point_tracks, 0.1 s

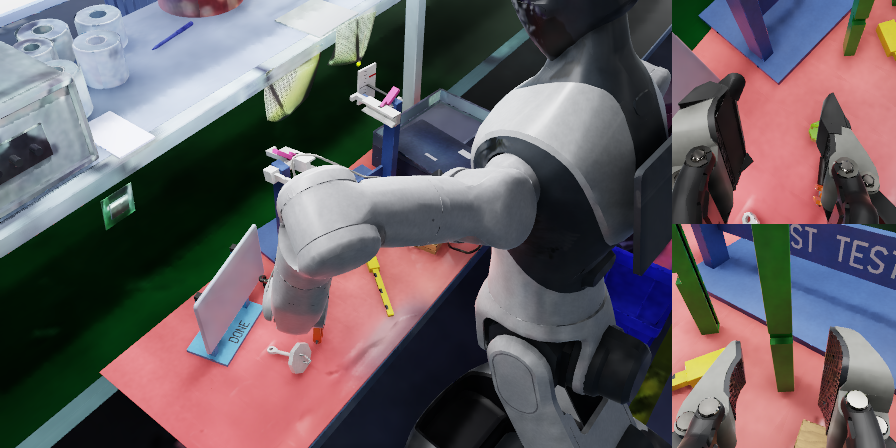R 158 -24 1514, -98 -2 22, 18 -66 73, 45. L -64 65 1270, 0 -26 97, 99 11 3, 39. Camera 1140, 0 -72 -69
0: (452.6, 215.1, 1.488)
1: (400.5, 222.9, 1.490)
2: (403.2, 205.6, 1.538)
10: (301.3, 276.5, 1.155)
11: (318.9, 257.6, 1.271)
12: (289.5, 254.5, 1.269)

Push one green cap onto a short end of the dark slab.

0: (454.9, 215.0, 1.487)
1: (402.5, 221.5, 1.489)
2: (405.6, 205.0, 1.538)
10: (308.2, 276.7, 1.168)
11: (324.8, 256.3, 1.284)
12: (295.5, 253.7, 1.281)
